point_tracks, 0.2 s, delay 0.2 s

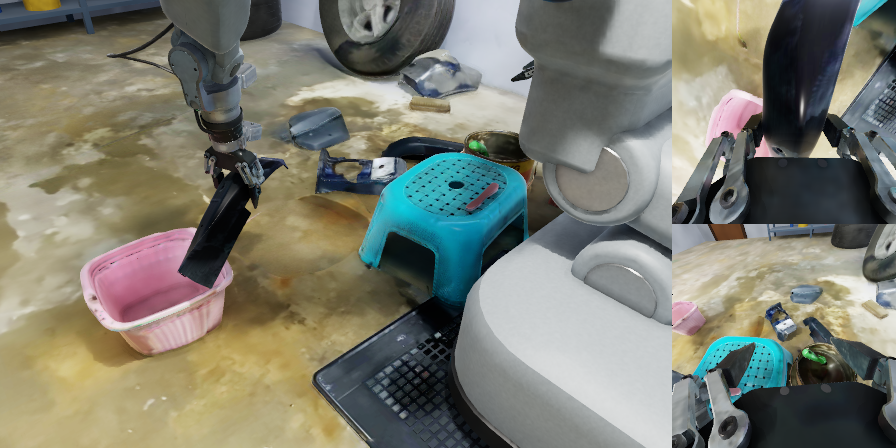R 422 -348 1139, -71 21 67, 52 -48 70, 101. L -182 -45 930, 3 72 69, 92 26 -31, 66. Camera 778, 0 -81 -59
0: (570.6, 51.3, 1.058)
1: (510.2, 81.7, 1.096)
2: (524.0, 67.8, 1.182)
10: (228.9, 147.7, 0.847)
11: (259.7, 205.9, 0.917)
12: (220.9, 194.7, 0.943)

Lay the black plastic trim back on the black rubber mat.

10: (266.5, 164.8, 0.866)
11: (281.9, 222.8, 0.930)
12: (261.4, 216.7, 0.945)
